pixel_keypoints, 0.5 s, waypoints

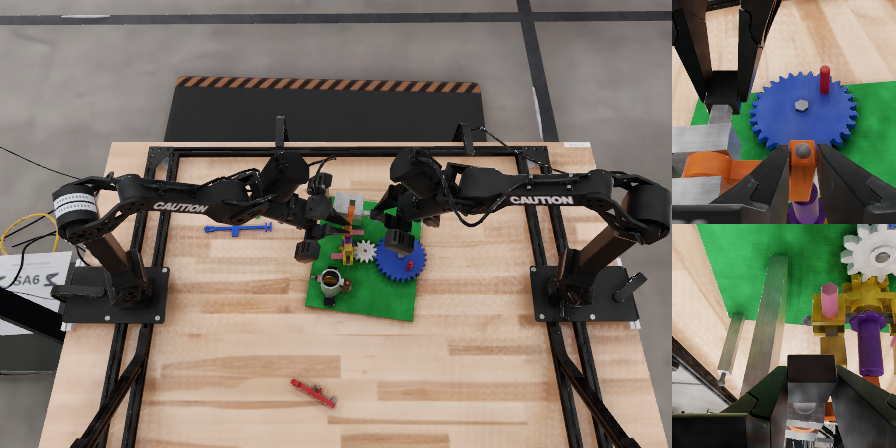R 88 -21 1010, -61 16 78, -15 94 -30, 19. L 17 8 989, 86 28 43, -15 94 -31, 11. Camera 1042, -1 -42 -91

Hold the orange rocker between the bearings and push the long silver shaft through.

R579468501537476498536492503 L456480500507512502510499498
